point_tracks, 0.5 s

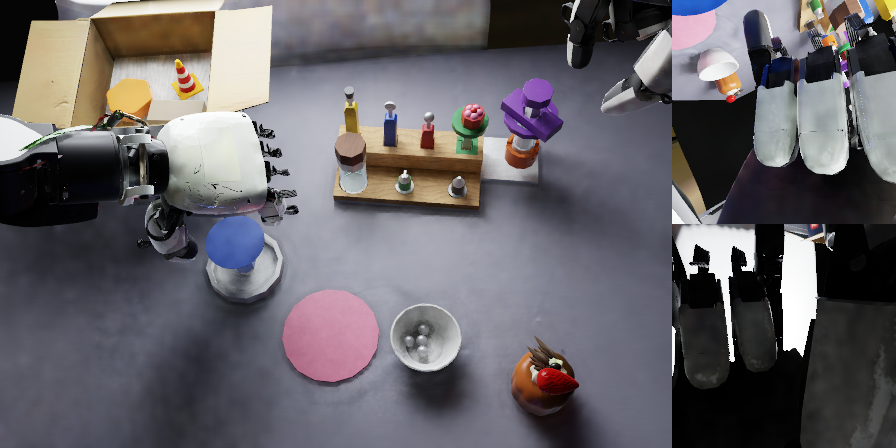R 229 -129 624, -67 58 47, 38 80 -46, 38, tips 40 103 69, 43 40 74, 22 73 5, 37 71 -9, 48 71 -25. L -106 4 716, 25 81 54, 93 -36 11, 69, tips 42 -119 73, 42 -26 77, 22 -72 11, 34 -72 -3, 47 -70 -18. Camera 712, -8 -47 -88
0: (723.7, -25.1, 0.568)
1: (580.1, 54.1, 0.638)
2: (616.0, 100.7, 0.611)
3: (0.040, 0.103, 0.069)
4: (0.043, 0.040, 0.074)
5: (0.022, 0.073, 0.005)
6: (0.037, 0.071, -0.009)
7: (0.048, 0.071, -0.025)
10: (188.2, 122.4, 0.651)
11: (272.3, 212.1, 0.721)
12: (189.1, 243.7, 0.711)
13: (0.042, -0.119, 0.073)
14: (0.042, -0.026, 0.077)
15: (0.022, -0.072, 0.011)
16: (0.034, -0.072, -0.003)
17: (0.047, -0.070, -0.018)

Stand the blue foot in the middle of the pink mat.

0: (723.9, -25.0, 0.568)
1: (578.5, 51.9, 0.639)
2: (618.1, 103.2, 0.610)
3: (0.040, 0.102, 0.069)
4: (0.043, 0.041, 0.074)
10: (196.4, 142.0, 0.676)
11: (278.4, 226.9, 0.745)
12: (194.7, 258.8, 0.734)
